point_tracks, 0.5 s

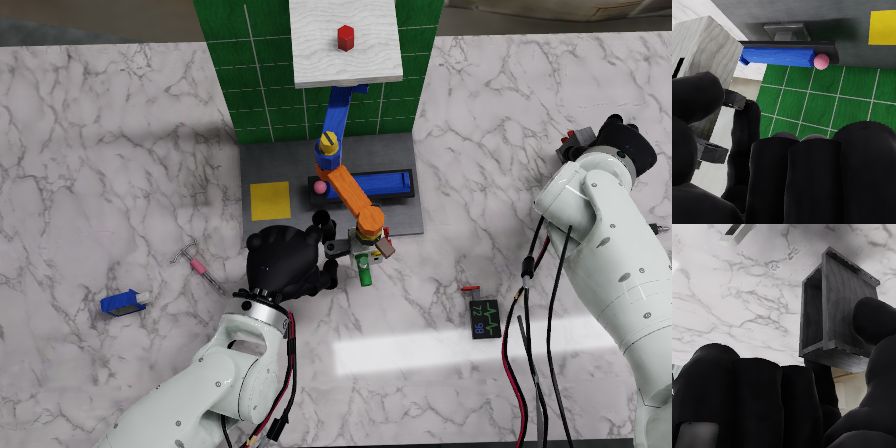R 395 -116 1112, -30 -14 94, -92 32 -24, 26, tips -15 -137 197, -4 -166 190, -30 -137 94, -13 -136 82, 2 -128 80. L -5 39 996, 74 4 67, -18 -95 25, 16, tips -27 154 183, -18 167 177, -29 139 86, -18 136 76, 1 130 70. Camera 1124, 0 -29 -96
0: (641.9, 154.1, 0.999)
1: (599.7, 146.0, 1.117)
2: (575.6, 154.5, 1.106)
3: (-0.015, -0.137, 0.197)
4: (-0.004, -0.166, 0.190)
5: (-0.030, -0.137, 0.094)
6: (-0.013, -0.136, 0.082)
7: (0.002, -0.128, 0.080)
10: (263.1, 250.7, 0.916)
11: (330.2, 239.4, 1.000)
12: (334.7, 263.9, 0.991)
13: (-0.027, 0.154, 0.183)
14: (-0.018, 0.167, 0.177)
15: (-0.029, 0.139, 0.086)
16: (-0.018, 0.136, 0.076)
17: (0.001, 0.130, 0.070)

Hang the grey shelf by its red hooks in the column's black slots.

0: (632.1, 157.0, 0.981)
1: (574.1, 150.3, 1.091)
2: (564.4, 154.3, 1.084)
10: (263.1, 250.6, 0.916)
11: (331.3, 244.8, 0.998)
12: (333.8, 258.5, 0.993)
